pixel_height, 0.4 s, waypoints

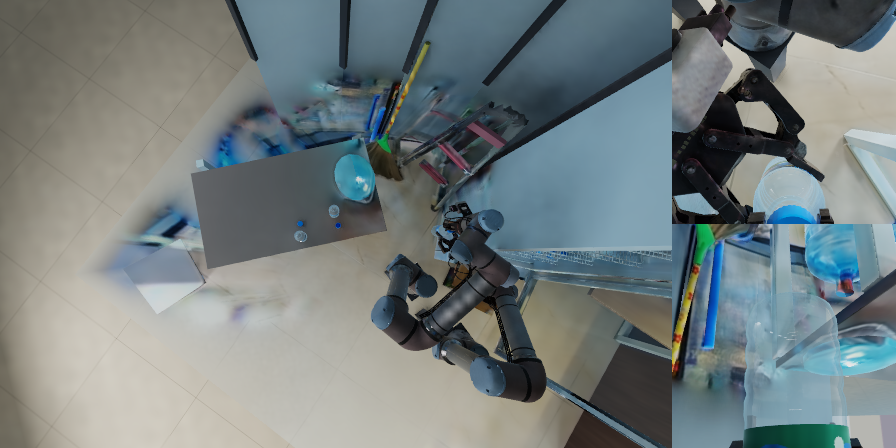R 502 1260 104, -53 36 77, -83 -1 -56, 54. L 504 1167 99, 0 100 -1, -93 0 35, 30. Camera 1488, 0 99 10, 100 0 0

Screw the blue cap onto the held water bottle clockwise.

R443230228500500500460 L450229312500502500470
